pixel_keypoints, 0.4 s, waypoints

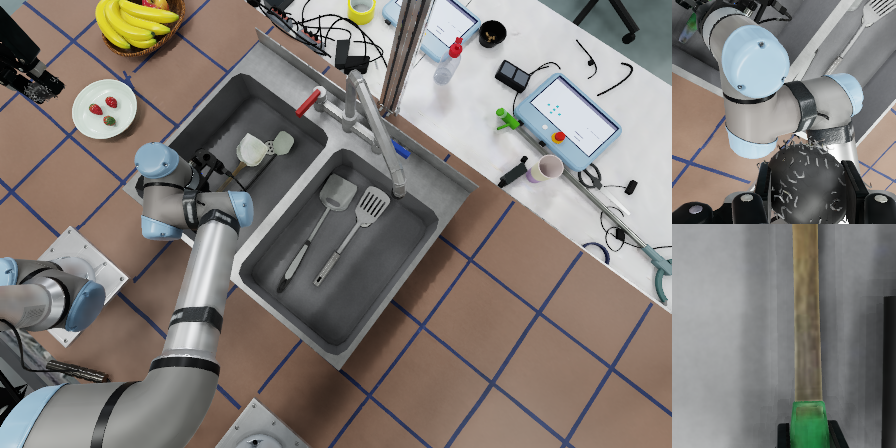R -365 -72 971, 0 18 98, 81 58 -11, 22. L -414 -192 468, 43 46 78, 90 -14 -41, 40. Camera 976, -1 -18 -98

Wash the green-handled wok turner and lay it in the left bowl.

R362446508376462506380468508 L116177498214296517207303482
